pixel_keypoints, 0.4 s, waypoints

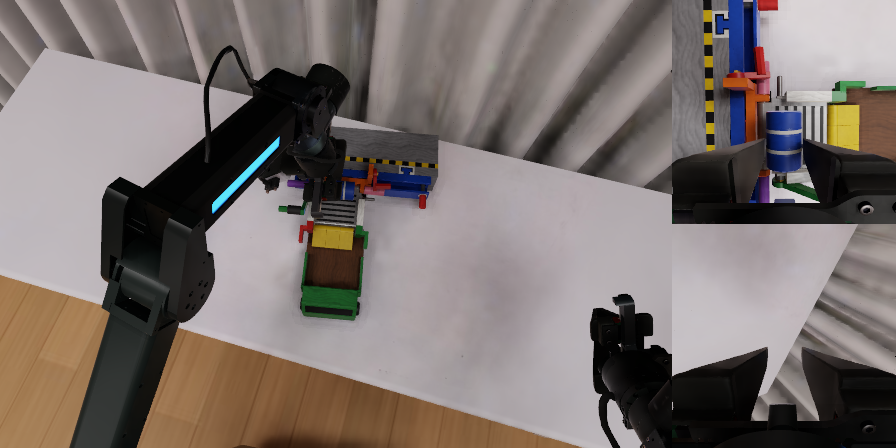R 330 126 558, 17 -36 92, -23 -92 -32, 28. L 1 -62 752, 26 37 89, -10 93 -36, 32. Camera 763, 0 -39 -92

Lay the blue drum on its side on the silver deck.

R805751500762676501760623499 L479395512499456518500440503
